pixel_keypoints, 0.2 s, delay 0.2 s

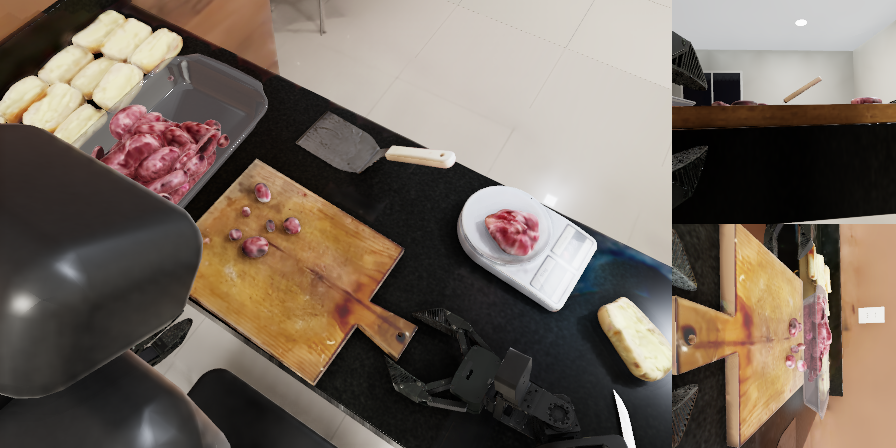R 94 175 757, -78 -37 49, 58 -71 39, 83. L -249 148 775, 69 -63 35, -1 48 88, 53. Camera 763, 0 -48 -88

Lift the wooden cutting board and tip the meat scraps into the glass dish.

R626722503550680518564649486 L290712498357642495345622500
